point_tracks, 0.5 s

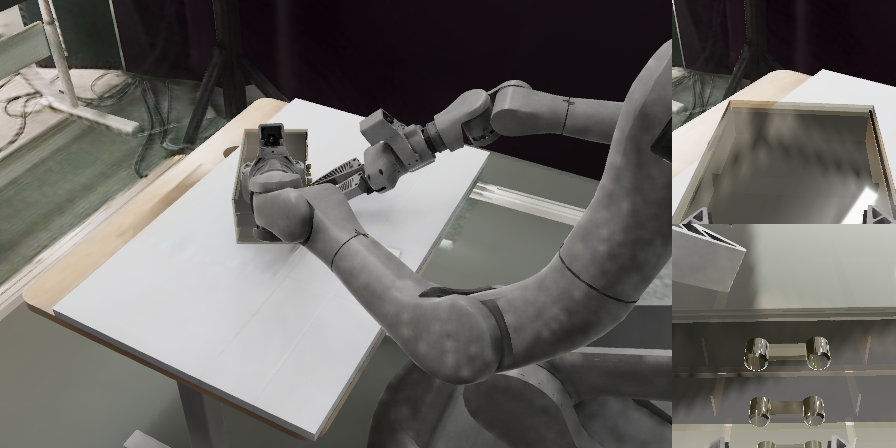R -38 -54 1286, -86 41 32, -1 -63 77, 47. L -115 -102 1203, -11 -23 97, 99 -7 10, 73. Camera 811, 1 -77 -64
0: (370.8, 169.1, 1.248)
1: (316.3, 206.6, 1.260)
2: (316.6, 185.8, 1.312)
10: (273.7, 178.1, 1.087)
11: (297.9, 166.0, 1.208)
12: (246.4, 169.0, 1.198)

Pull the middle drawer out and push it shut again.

0: (373.5, 160.6, 1.238)
1: (318.6, 198.7, 1.251)
2: (318.9, 177.6, 1.303)
10: (273.9, 181.7, 1.089)
11: (297.8, 170.4, 1.210)
12: (246.6, 173.6, 1.201)
